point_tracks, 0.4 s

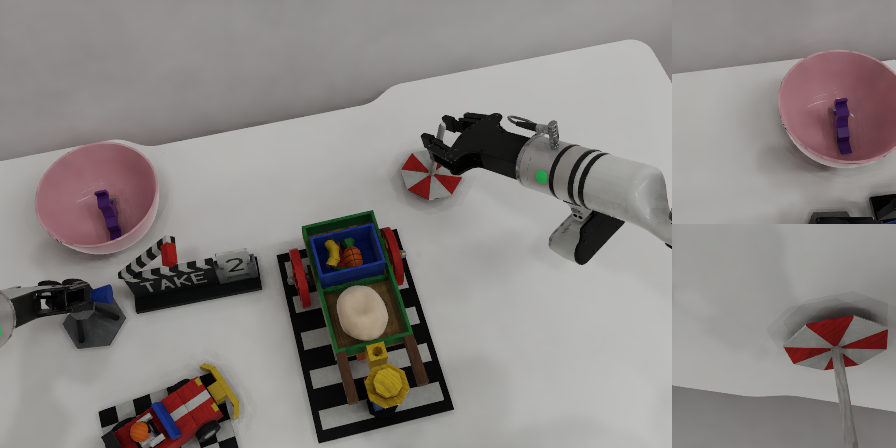R 130 -110 841, -60 -32 73, -72 62 -31, 32. L -296 72 702, -4 -4 100, 100 -8 3, 59. Camera 804, 0 -46 -89
0: (521.1, 158.1, 0.753)
1: (456.6, 121.3, 0.849)
2: (428.4, 145.9, 0.833)
10: (-10.0, 315.1, 0.583)
11: (83.8, 291.1, 0.704)
12: (5.8, 297.5, 0.701)

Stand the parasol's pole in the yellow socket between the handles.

0: (521.1, 158.3, 0.753)
1: (447.7, 128.9, 0.844)
2: (436.8, 138.4, 0.838)
10: (-9.8, 315.0, 0.583)
11: (84.7, 291.0, 0.704)
12: (5.4, 297.3, 0.701)
